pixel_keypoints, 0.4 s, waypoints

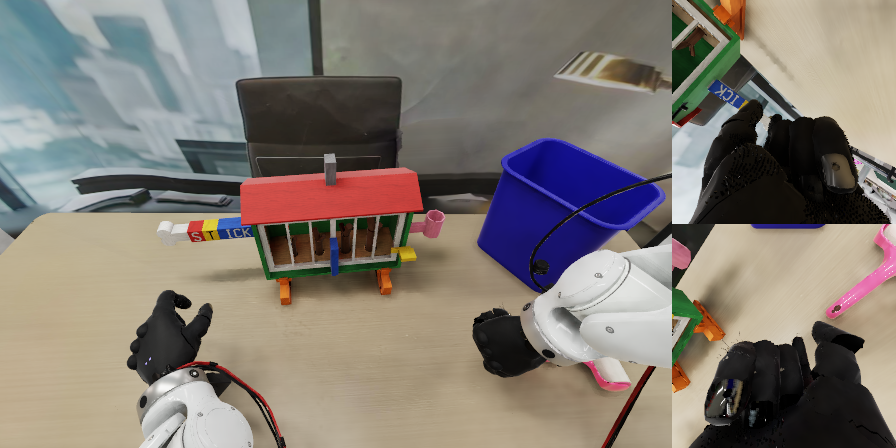R 293 205 533, 59 26 76, 80 -33 -51, 22, tips -21 -136 202, -16 -161 196, -21 -125 110, -6 -125 109, 8 -117 98. L -235 136 526, 27 -44 86, -96 -15 23, 22, tips -12 128 204, -3 156 196, -19 123 108, -9 124 94, 8 116 92. Camera 612, 0 -69 -72

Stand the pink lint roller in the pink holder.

R690636519673665512705685496t500500500i500501500 L304707500350616501373625499i500500500r500500500
